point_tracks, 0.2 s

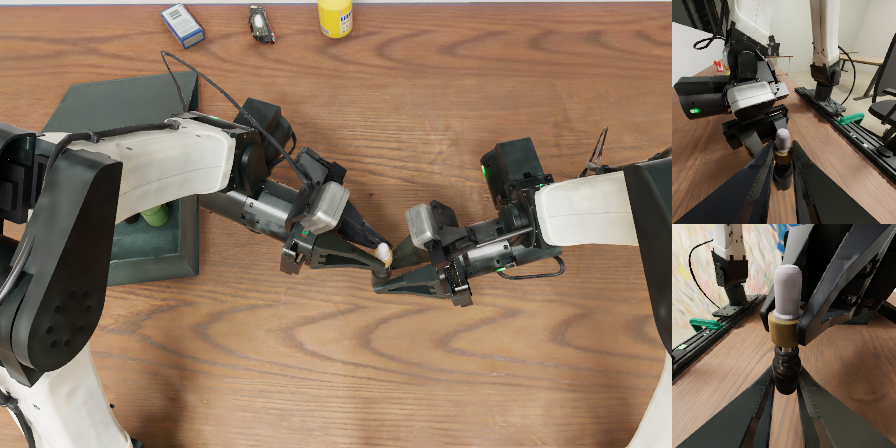R 54 59 663, -94 28 19, -17 -88 45, 22. L 43 31 612, 92 39 -5, -37 84 -40, 19. Camera 711, -5 -44 -90
0: (487.7, 247.0, 0.640)
1: (387.0, 292.7, 0.653)
2: (379.4, 259.0, 0.672)
10: (272.3, 209.1, 0.617)
11: (370.5, 269.2, 0.604)
12: (383.2, 237.7, 0.619)

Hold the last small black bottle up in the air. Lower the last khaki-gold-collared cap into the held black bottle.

0: (487.7, 247.0, 0.640)
1: (385.9, 287.8, 0.656)
2: (380.5, 263.7, 0.669)
10: (273.6, 212.8, 0.625)
11: (372.9, 266.4, 0.615)
12: (380.7, 247.0, 0.625)
